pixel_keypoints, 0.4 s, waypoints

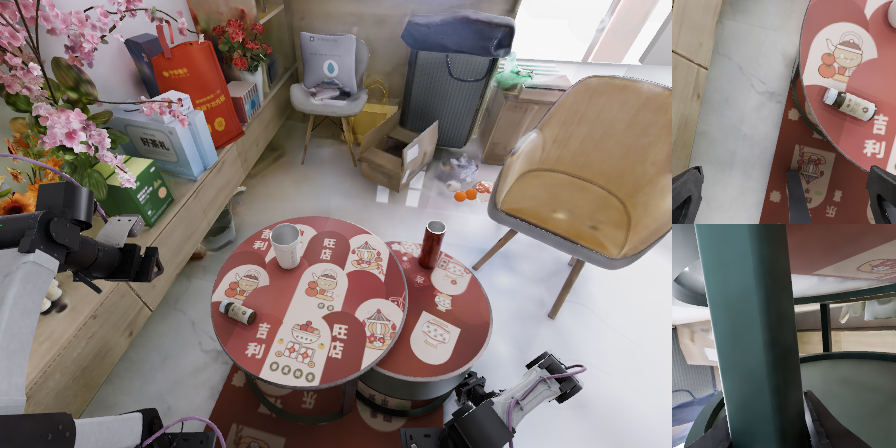R 412 510 1065, -40 -40 83, -91 25 -33, 26. L -412 94 628, 0 32 95, 100 1 -1, 90. Camera 813, 1 -69 -72

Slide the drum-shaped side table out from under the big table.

R658767496633722497629724505 L257549500
